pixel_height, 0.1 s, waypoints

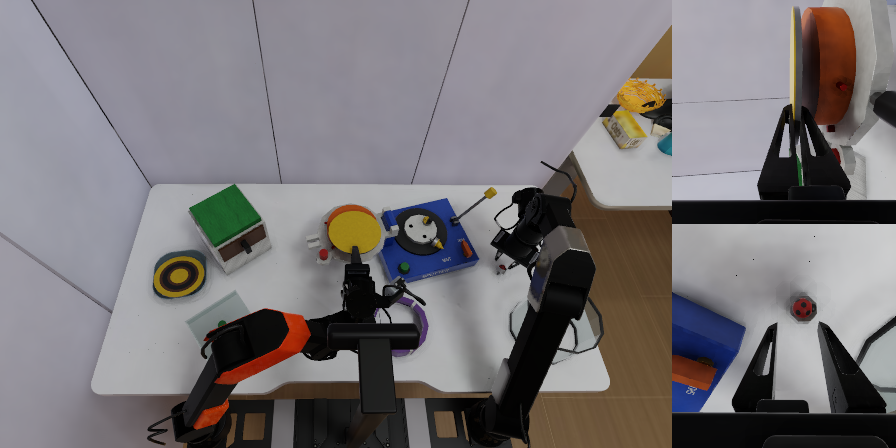R 455 893 446, 2 100 2, 75 -1 -66, 32. L 57 768 409, -1 9 100, 0 100 -9, 5. Camera 943, 2 85 53, 100 -2 0

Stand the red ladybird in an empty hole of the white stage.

R503267022500495500499 L354255157500499500495
